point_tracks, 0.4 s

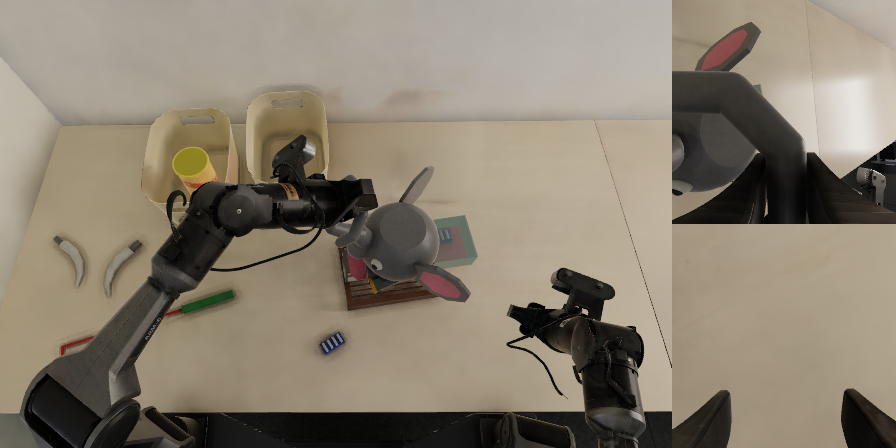R 362 175 745, 15 12 98, 92 36 -19, 57. L 40 -31 635, 75 -5 66, 63 -25 -73, 18. Camera 915, -1 -42 -91
0: (573.3, 334.7, 0.627)
1: (524.0, 316.7, 0.752)
2: (569.1, 334.7, 0.738)
10: (297.2, 204.4, 0.556)
11: (372.5, 199.0, 0.621)
12: (354.7, 206.5, 0.649)

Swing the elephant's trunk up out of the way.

0: (573.3, 334.8, 0.627)
1: (524.4, 316.8, 0.752)
2: (569.0, 334.6, 0.738)
10: (306.7, 202.7, 0.556)
11: (380.4, 200.7, 0.621)
12: (364.9, 207.1, 0.646)
